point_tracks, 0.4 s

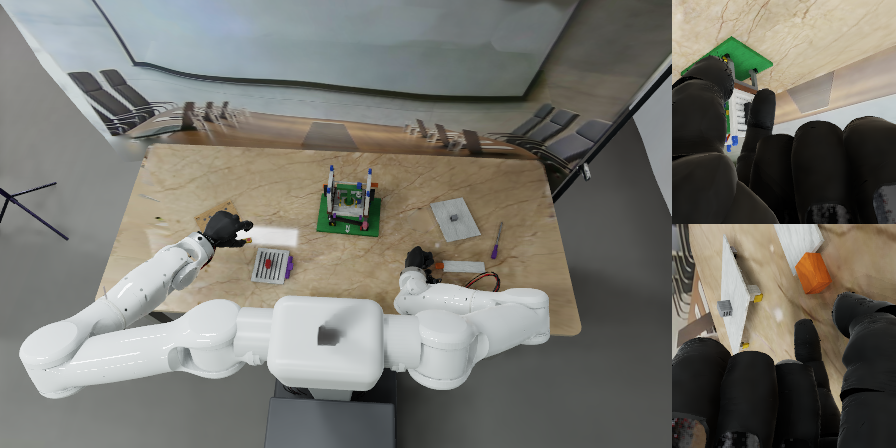R 314 141 1373, 48 34 81, 1 92 -40, 23, tips 9 -130 187, 11 -162 187, -3 -130 114, 11 -124 105, 25 -126 96. L -266 36 1195, 46 36 81, 22 -93 30, 25, tips -15 140 200, -14 163 188, -25 138 99, -4 131 97, 12 130 94. Camera 1308, -1 -47 -88
0: (417.5, 255.8, 1.276)
1: (427.9, 259.7, 1.382)
2: (429.2, 271.8, 1.365)
3: (0.009, -0.130, 0.187)
4: (0.011, -0.162, 0.187)
5: (-0.003, -0.130, 0.114)
6: (0.011, -0.124, 0.105)
7: (0.025, -0.126, 0.096)
10: (217.5, 221.0, 1.097)
11: (247.9, 228.8, 1.201)
12: (243.6, 243.3, 1.188)
13: (-0.015, 0.140, 0.200)
14: (-0.014, 0.163, 0.188)
15: (-0.025, 0.138, 0.099)
16: (-0.004, 0.131, 0.097)
17: (0.012, 0.130, 0.094)

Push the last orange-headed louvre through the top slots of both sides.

0: (426.7, 255.1, 1.284)
1: (436.3, 258.6, 1.391)
2: (437.7, 271.5, 1.373)
3: (0.010, -0.130, 0.186)
4: (0.011, -0.161, 0.187)
7: (0.025, -0.127, 0.096)
10: (217.5, 221.1, 1.098)
11: (248.0, 228.7, 1.202)
12: (243.5, 243.6, 1.188)
